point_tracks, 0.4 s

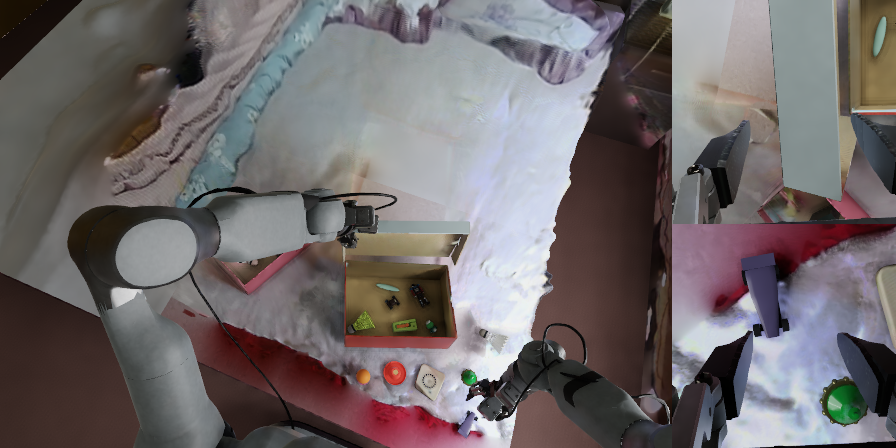R 377 494 1114, -23 61 76, -68 -66 33, 57. L 50 4 1051, 25 6 97, -2 100 -6, 65. Camera 1289, 0 -44 -90
0: (499.4, 394.6, 1.022)
1: (487.2, 419.2, 1.101)
2: (464.8, 396.1, 1.126)
10: (345.1, 222.5, 0.935)
11: (355.5, 242.3, 1.049)
12: (356.0, 209.0, 1.054)

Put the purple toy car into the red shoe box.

0: (496.4, 398.9, 1.018)
1: (486.6, 423.3, 1.097)
2: (462.2, 402.7, 1.119)
10: (345.1, 222.6, 0.935)
11: (355.5, 242.3, 1.049)
12: (356.0, 209.3, 1.054)
